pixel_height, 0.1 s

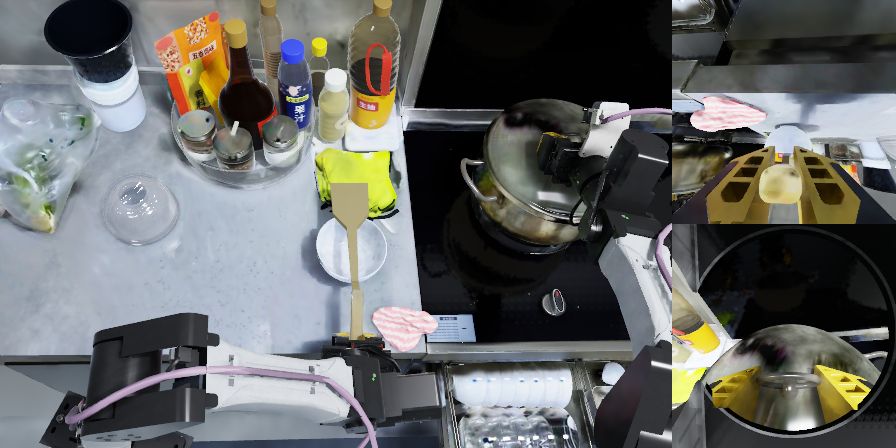R 411 671 522, 4 38 92, 100 0 -4, 55. L 71 815 232, 4 72 69, -100 4 2, 18. Camera 881, 4 88 47, 100 -5 0

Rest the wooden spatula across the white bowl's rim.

R570145206497500500523 L356340066500500500532
